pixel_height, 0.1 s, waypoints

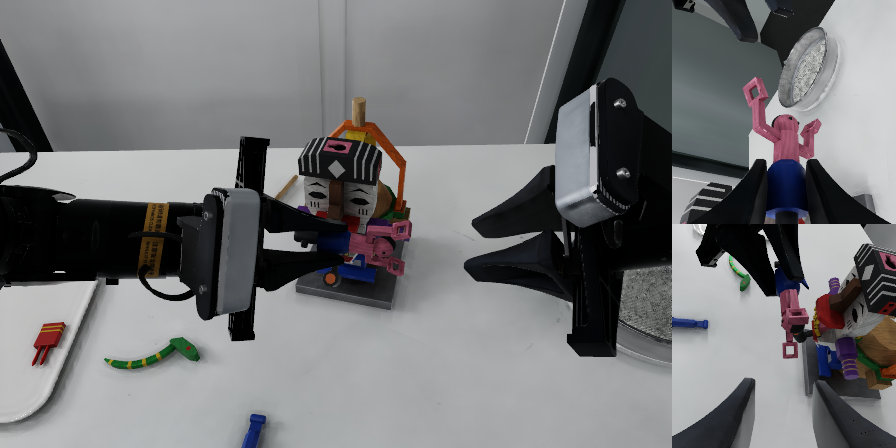R 111 235 252, -71 58 40, 29 -28 92, 29. L -10 267 291, 92 28 27, -12 86 -49, 21. Camera 470, -1 65 76, 100 1 0

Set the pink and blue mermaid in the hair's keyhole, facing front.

R490245234500501500499 L357252193505508507479
